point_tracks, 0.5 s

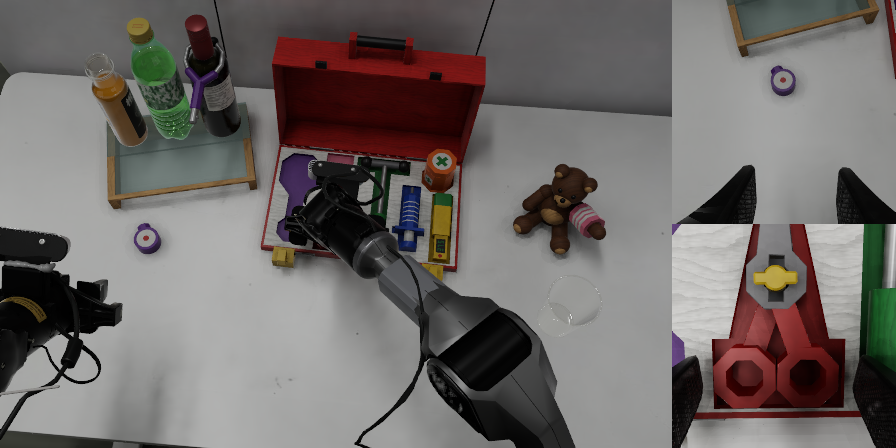R 3 13 1007, 3 9 100, 99 12 -4, 77. L -292 72 770, 8 -18 98, 99 12 -6, 40. Camera 954, 0 -42 -91
0: (335.8, 225.4, 0.887)
1: (306.3, 228.8, 1.009)
2: (370.3, 236.7, 1.005)
10: (26.4, 319.6, 0.652)
11: (107.5, 290.1, 0.768)
12: (57.3, 283.3, 0.772)

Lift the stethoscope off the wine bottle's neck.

0: (335.3, 215.4, 0.858)
1: (304.8, 220.6, 0.980)
2: (371.4, 228.5, 0.975)
10: (29.7, 308.8, 0.656)
11: (108.8, 279.0, 0.772)
12: (58.1, 272.7, 0.775)
